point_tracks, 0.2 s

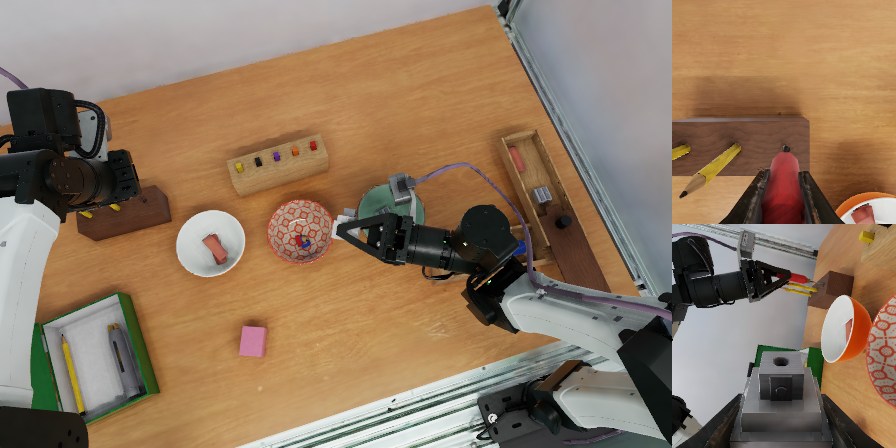R 15 11 616, -98 -17 12, 11 9 99, 36. L -333 -66 664, -11 -10 99, 96 -25 8, 16. Camera 759, 0 -31 -95
0: (430.3, 247.0, 0.601)
1: (344.5, 230.3, 0.589)
2: (347.8, 233.3, 0.644)
10: (83.2, 181.4, 0.545)
11: (131.6, 178.5, 0.665)
12: (108.0, 184.2, 0.662)

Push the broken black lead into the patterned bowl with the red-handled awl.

0: (412.2, 250.3, 0.605)
1: (328.5, 229.7, 0.617)
2: (338.9, 222.6, 0.658)
10: (66.7, 170.8, 0.512)
11: (117.7, 171.4, 0.632)
12: (99.2, 175.8, 0.629)
